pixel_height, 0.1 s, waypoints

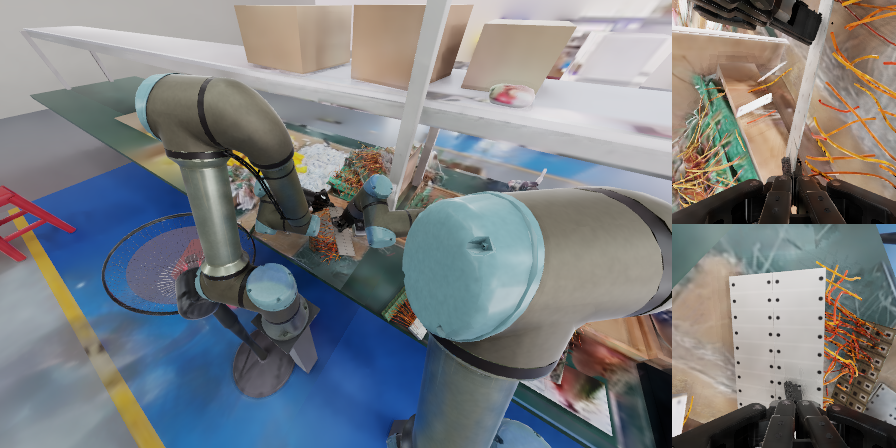R 17 627 566, -34 89 30, -93 -27 -25, 0. L -22 604 684, 74 58 34, -58 81 -11, 2. Camera 716, 0 73 69, 100 0 0

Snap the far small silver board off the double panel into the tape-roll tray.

R340229087499500500500 L330205107459468481498
